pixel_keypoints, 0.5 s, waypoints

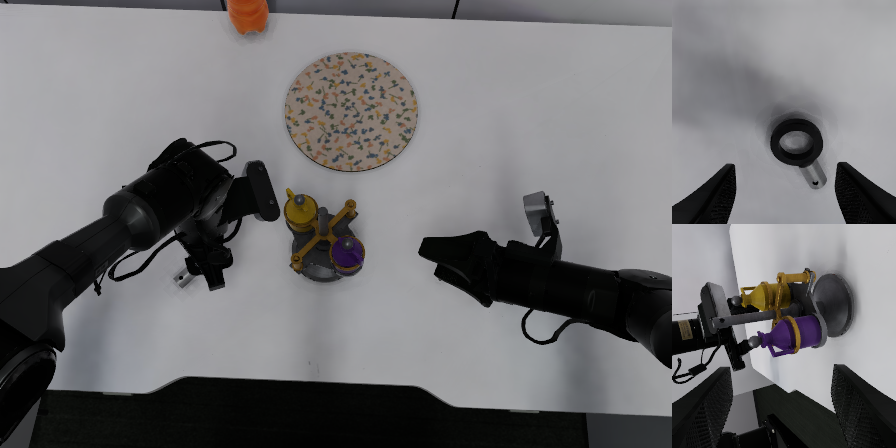R 121 41 747, -85 -19 50, 38 43 82, 60. L -176 21 840, -15 31 94, 32 91 -24, 63. Camera 872, 0 -31 -95

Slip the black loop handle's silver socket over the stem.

R705588500593530497611572502 L361487510372582502356492509
